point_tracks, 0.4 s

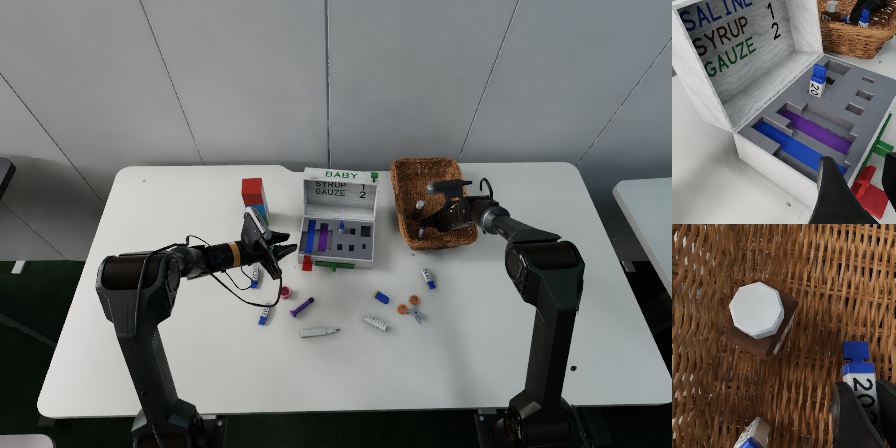R 284 -6 1109, -8 12 99, 99 -14 10, 15. L -114 44 985, 78 -15 61, 51 72 -47, 29. Camera 963, 1 -55 -84
0: (459.0, 215.4, 0.991)
1: (435.8, 222.6, 1.107)
2: (448.4, 220.8, 1.111)
10: (241.8, 252.3, 0.912)
11: (292.8, 250.4, 0.973)
12: (283.5, 235.0, 0.996)

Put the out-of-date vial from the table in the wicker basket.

0: (457.9, 214.0, 0.991)
1: (437.4, 219.8, 1.109)
2: (444.5, 218.7, 1.111)
10: (241.8, 252.4, 0.912)
11: (292.9, 250.6, 0.973)
12: (283.4, 234.9, 0.996)
